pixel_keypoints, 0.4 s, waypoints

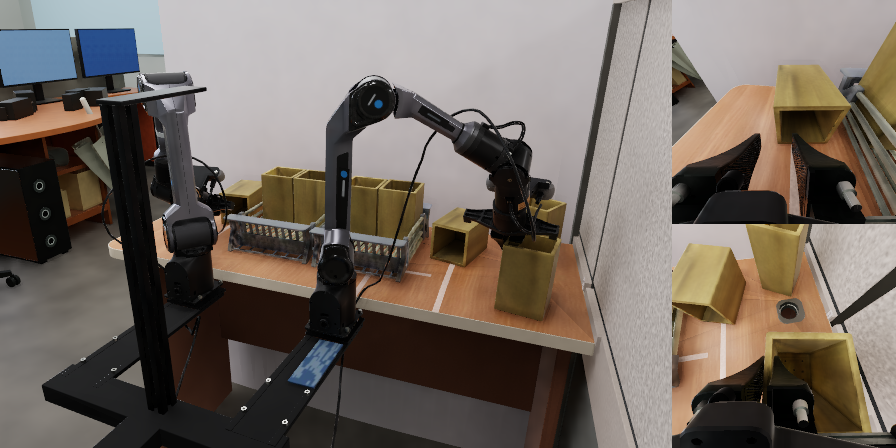R 338 43 999, 25 63 73, 86 20 -46, 7. L -322 -44 1372, 23 15 96, 96 10 -25, 38. Camera 515, 0 -93 -36

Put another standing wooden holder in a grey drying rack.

R658419496655483495666486499 L358462499389477500371474499
